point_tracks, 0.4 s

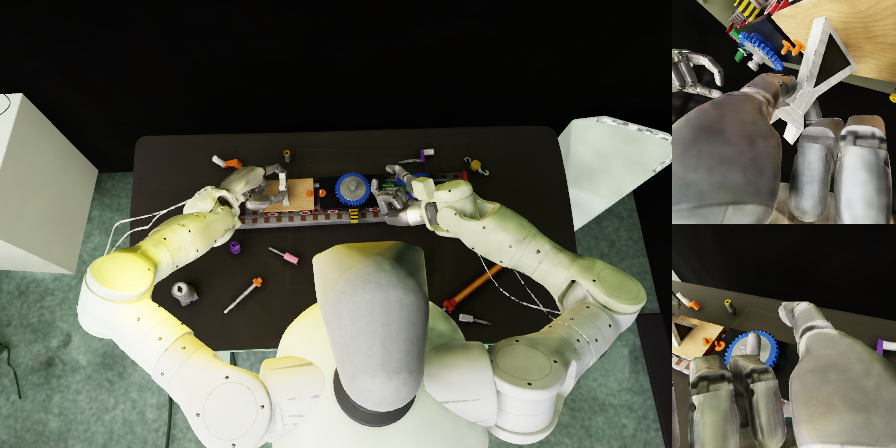R 108 -114 1204, -52 -77 38, 66 -64 -39, 33, tips -33 -75 200, -29 -114 200, -15 -76 99, 4 -80 92, 22 -87 79. L -127 -92 1272, 77 14 62, -8 -95 31, 16, tips -31 91 192, -30 115 191, -12 79 97, 5 80 91, 24 86 80. Camera 1301, -1 -32 -95
0: (411.2, 214.2, 1.158)
1: (374.1, 183.0, 1.214)
2: (389.8, 167.7, 1.194)
3: (-0.033, -0.075, 0.200)
4: (-0.029, -0.114, 0.200)
5: (-0.015, -0.076, 0.099)
6: (0.004, -0.080, 0.092)
7: (0.022, -0.087, 0.079)
10: (241.9, 177.2, 1.197)
11: (284.2, 180.0, 1.277)
12: (285.0, 193.5, 1.266)
13: (-0.031, 0.091, 0.192)
14: (-0.030, 0.115, 0.191)
15: (-0.012, 0.079, 0.097)
16: (0.005, 0.080, 0.091)
17: (0.024, 0.086, 0.080)

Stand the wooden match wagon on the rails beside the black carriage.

0: (411.2, 214.3, 1.158)
1: (373.9, 183.3, 1.215)
2: (389.9, 167.6, 1.193)
3: (-0.033, -0.076, 0.200)
4: (-0.029, -0.113, 0.199)
5: (-0.015, -0.076, 0.100)
10: (241.7, 177.0, 1.197)
11: (284.2, 180.8, 1.277)
12: (284.8, 192.6, 1.267)
13: (-0.032, 0.091, 0.192)
